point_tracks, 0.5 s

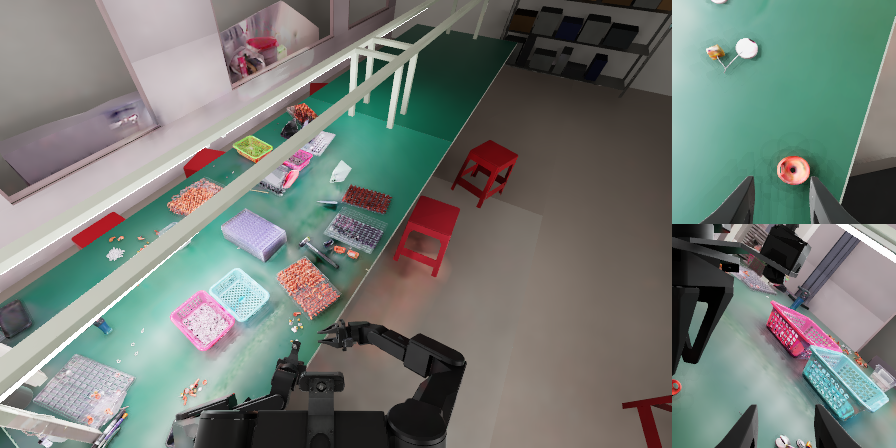R -57 419 1123, -99 4 -15, -5 -100 5, 28. L -150 517 1120, 7 13 99, 97 21 -10, 27. Camera 1215, 1 -66 -75
0: (352.4, 333.8, 1.141)
1: (321.0, 343.4, 1.122)
2: (320.4, 330.3, 1.124)
10: (287.9, 375.5, 1.001)
11: (301.4, 365.4, 1.117)
12: (289.2, 362.0, 1.122)

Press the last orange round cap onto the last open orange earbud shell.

0: (352.3, 333.8, 1.141)
1: (320.9, 343.5, 1.122)
2: (320.3, 330.3, 1.124)
10: (289.9, 374.1, 1.010)
11: (303.8, 364.8, 1.125)
12: (291.6, 361.0, 1.131)
